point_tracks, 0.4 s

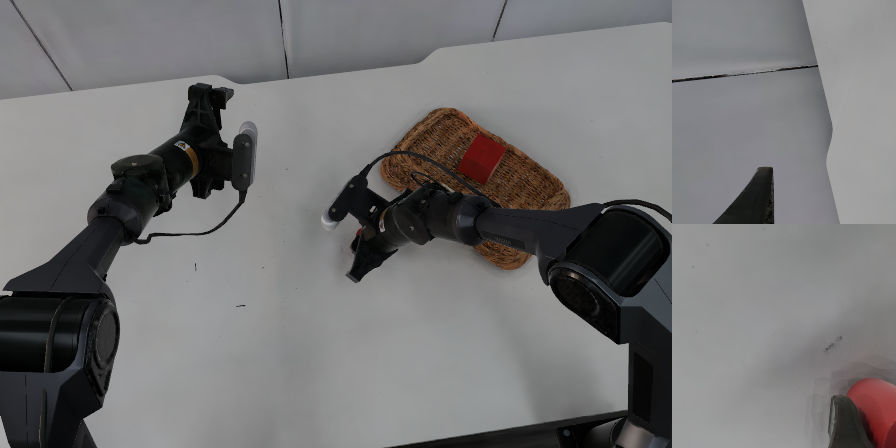R 47 29 951, -29 21 94, 55 -76 34, 33. L -167 -144 890, 27 -46 85, -11 86 50, 99. Camera 917, 0 -40 -92
0: (393.8, 226.9, 0.839)
1: (356.5, 255.1, 0.942)
2: (374.1, 229.4, 0.960)
10: (185.0, 156.5, 0.789)
11: (223.4, 163.6, 0.920)
12: (224.8, 88.8, 0.861)

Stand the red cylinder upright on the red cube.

0: (393.1, 225.9, 0.838)
1: (357.9, 250.5, 0.944)
2: (370.8, 231.7, 0.957)
10: (185.1, 156.6, 0.789)
11: (223.5, 163.6, 0.920)
12: (225.0, 88.9, 0.861)
